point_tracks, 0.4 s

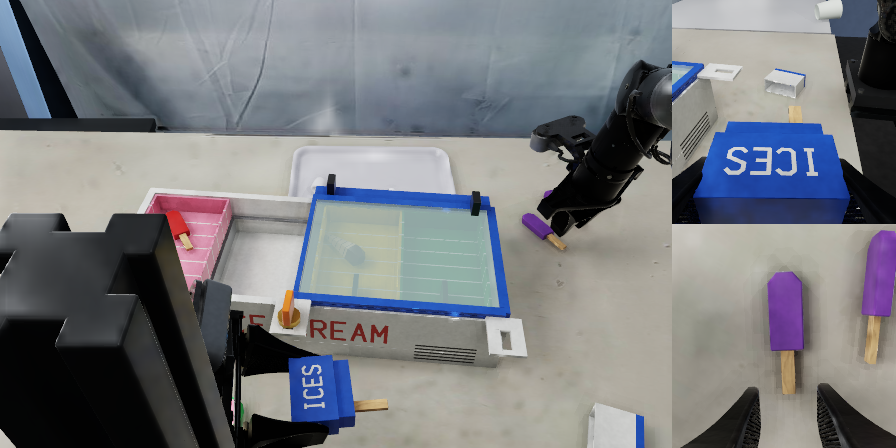R 318 -4 818, -10 61 79, 87 -33 37, 29. L -24 152 528, 96 13 26, 10 69 -72, 63. Camera 592, 0 -75 -66
0: (609.3, 161.0, 0.723)
1: (555.5, 227.4, 0.809)
2: (581.6, 215.6, 0.827)
10: (169.1, 388.1, 0.497)
11: (312.3, 441.1, 0.498)
12: (305.9, 356.6, 0.558)

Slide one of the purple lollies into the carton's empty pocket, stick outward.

0: (602.2, 177.6, 0.741)
1: (550.1, 241.2, 0.826)
2: (575.8, 229.3, 0.845)
10: (169.1, 388.2, 0.497)
11: (310.6, 418.7, 0.512)
12: (307.3, 375.3, 0.543)
